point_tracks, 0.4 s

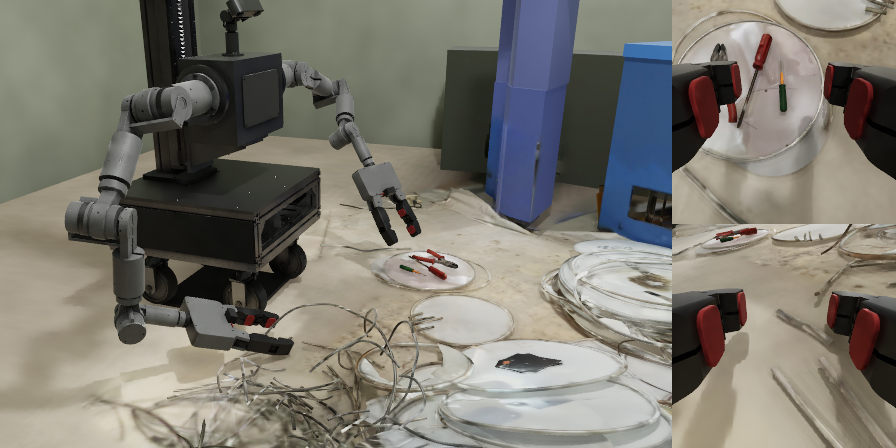R -167 321 1787, 82 22 53, 39 46 -80, 106. L 249 45 2227, 42 90 -16, -76 25 -60, 106. Camera 952, 0 -94 -34
0: (242.7, 327.9, 1.723)
1: (272.8, 320.7, 1.837)
2: (286.4, 346.5, 1.737)
10: (389.9, 207.1, 2.245)
11: (391.8, 240.9, 2.189)
12: (415.6, 231.9, 2.265)

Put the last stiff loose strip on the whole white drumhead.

0: (253.4, 338.2, 1.718)
1: (283.6, 329.2, 1.830)
2: (299.7, 350.0, 1.725)
10: (389.1, 207.3, 2.240)
11: (391.3, 241.0, 2.183)
12: (415.2, 231.9, 2.259)
